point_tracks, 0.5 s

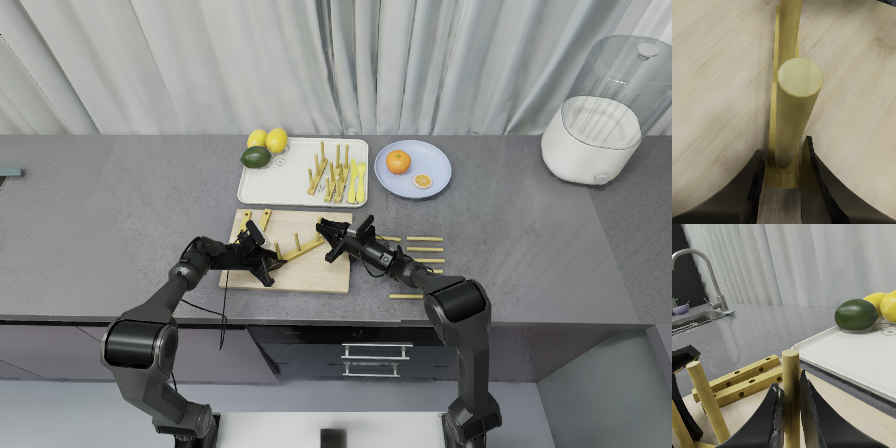R -34 4 1023, -84 -44 30, 53 -57 63, 8. L -146 92 1036, 60 11 79, 51 71 -49, 18. Camera 942, -3 -56 -83
0: (364.0, 248.2, 0.986)
1: (318.9, 229.1, 1.014)
2: (325.2, 222.5, 1.032)
10: (239.9, 258.8, 0.941)
11: (281.0, 266.3, 1.027)
12: (274.3, 255.1, 1.045)

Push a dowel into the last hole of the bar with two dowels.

0: (361.5, 252.5, 0.984)
1: (317.6, 232.8, 1.018)
2: (322.2, 227.2, 1.028)
10: (239.9, 258.8, 0.941)
11: (279.4, 263.7, 1.031)
12: (275.9, 257.7, 1.041)
